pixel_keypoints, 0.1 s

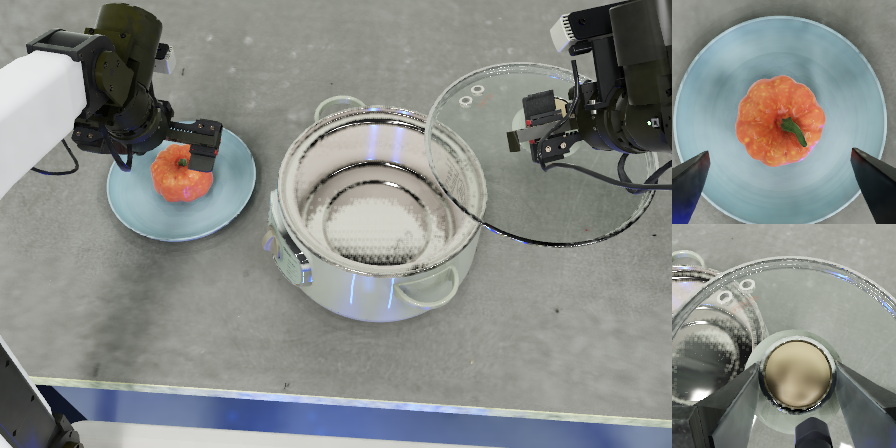R 211 -101 648, -19 -13 97, 96 -24 15, 45. L -208 -85 823, 5 22 97, 98 18 -10, 87. Camera 753, 1 -53 -85

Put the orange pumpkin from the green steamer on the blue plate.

R763344514669359513710342509 L285333456367405461277381462
